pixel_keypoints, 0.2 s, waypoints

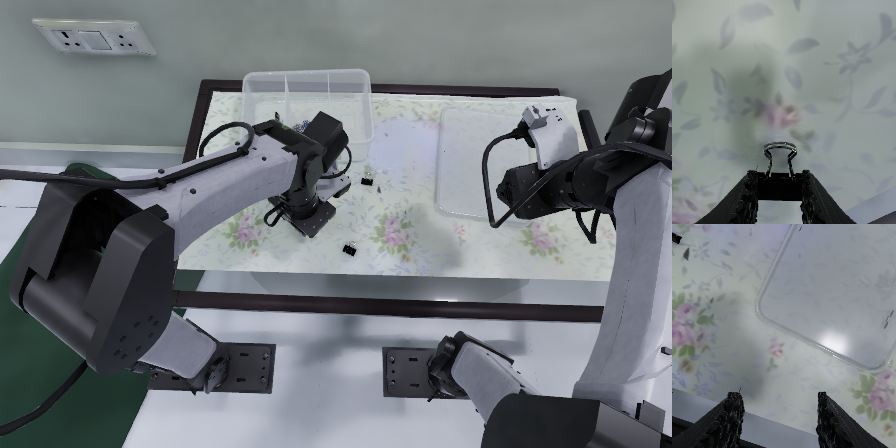R 265 -51 517, -11 -4 99, 96 -25 10, 38. L -56 -2 658, 1 35 94, 74 63 -24, 24. Camera 662, 0 -38 -93

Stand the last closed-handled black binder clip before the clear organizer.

R741439500660455500694443500 L458453512483480520467465515
